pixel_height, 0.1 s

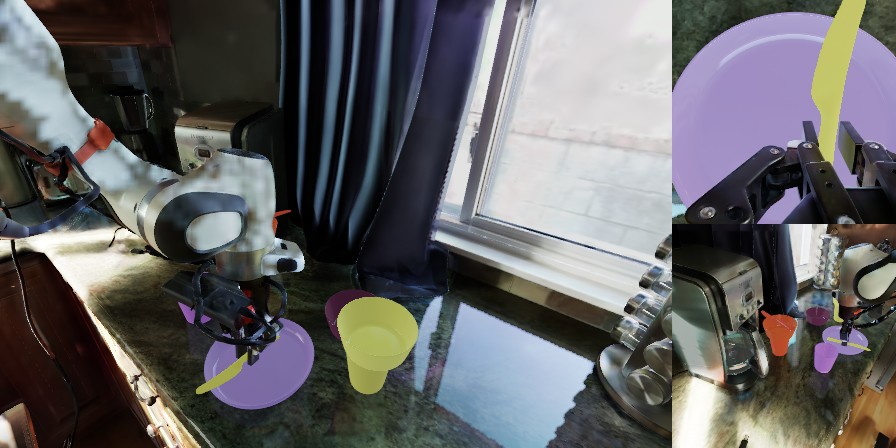R -146 469 399, -7 99 -12, -87 0 49, 24. Camera 493, 1 47 88, 100 -2 0

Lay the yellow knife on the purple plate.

R246343048501500501509
